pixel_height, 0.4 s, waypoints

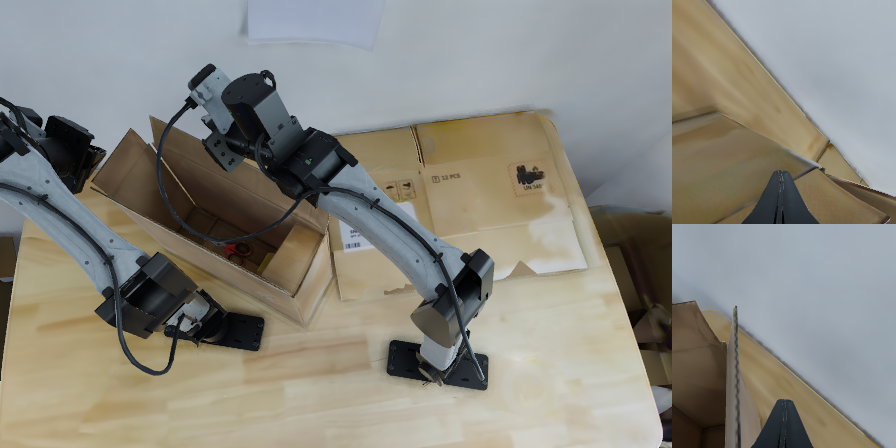R -199 602 405, -72 44 54, 60 0 80, 0. L -387 642 375, 12 81 57, 47 -55 69, 0. Camera 970, 0 93 36, 100 0 0

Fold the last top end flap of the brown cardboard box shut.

R208121370500500500500 L102154327500507507500
